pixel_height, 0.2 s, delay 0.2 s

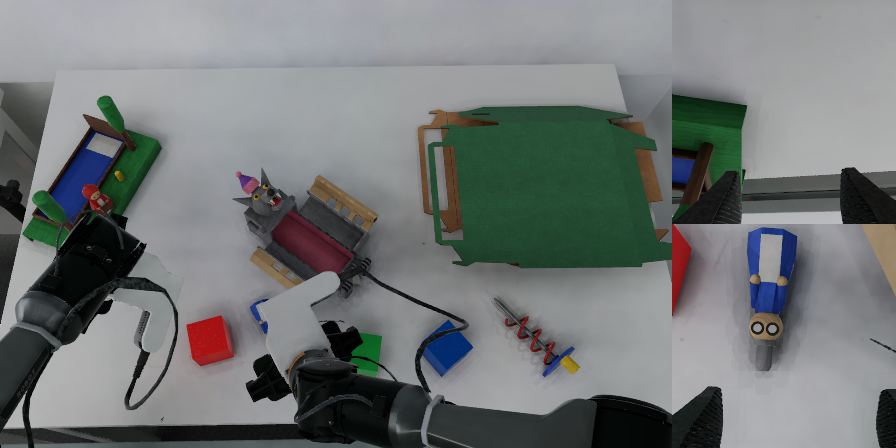R -61 775 175, -22 88 41, 88 0 47, 67. L -322 731 262, -42 88 22, -24 12 -96, 44. Camera 850, -1 91 42, 100 1 0

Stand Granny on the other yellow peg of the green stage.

R333350087497495498509 L134261127507520498501
